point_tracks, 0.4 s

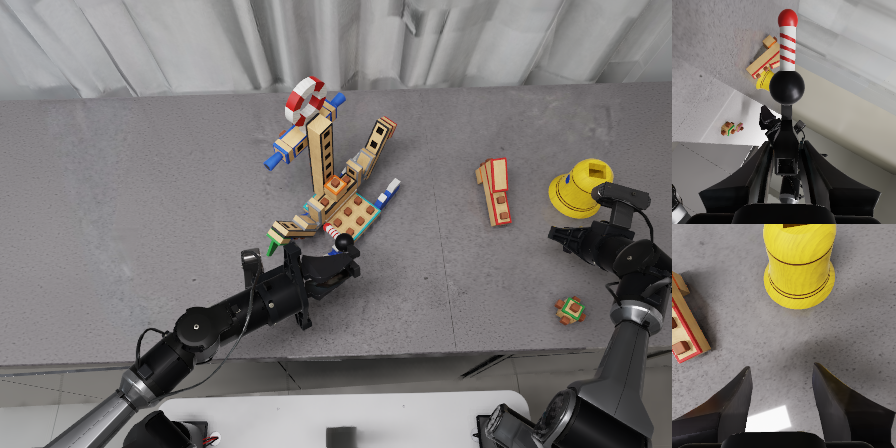R 444 28 858, 12 -14 98, 96 28 -7, 49. L 12 66 716, 84 -37 40, -7 -80 -59, 20. Camera 888, -2 -42 -91
0: (608.6, 252.4, 0.740)
1: (560.2, 234.0, 0.860)
2: (597.6, 244.8, 0.855)
10: (274.0, 301.4, 0.668)
11: (343.2, 257.2, 0.704)
12: (344.8, 276.7, 0.728)

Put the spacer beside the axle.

0: (641.2, 267.6, 0.736)
1: (591.9, 254.6, 0.860)
2: (629.0, 272.6, 0.849)
10: (274.0, 301.4, 0.668)
11: (343.6, 262.2, 0.710)
12: (344.4, 271.9, 0.722)
